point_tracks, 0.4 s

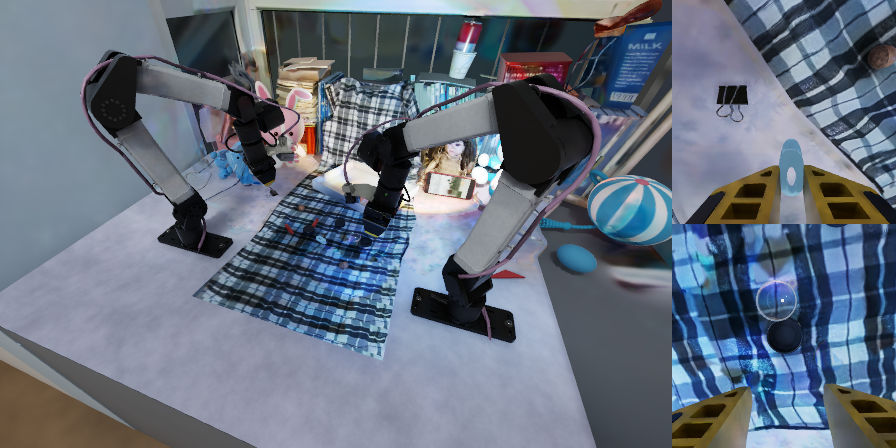R 101 7 730, -15 72 68, 42 -57 70, 43. L -204 -125 859, 13 70 71, 55 54 -64, 12. Camera 532, -1 -77 -63
0: (389.6, 188.2, 0.648)
1: (372.2, 234.2, 0.707)
2: (380.3, 219.5, 0.752)
10: (253.2, 145.5, 0.774)
11: (269.0, 184.0, 0.849)
12: (264.7, 179.1, 0.869)

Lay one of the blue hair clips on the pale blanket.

0: (387.0, 189.0, 0.652)
1: (368.6, 234.2, 0.712)
2: (377.1, 219.6, 0.756)
10: (238.3, 151.2, 0.802)
11: (255.5, 188.0, 0.874)
12: (254.9, 184.6, 0.889)
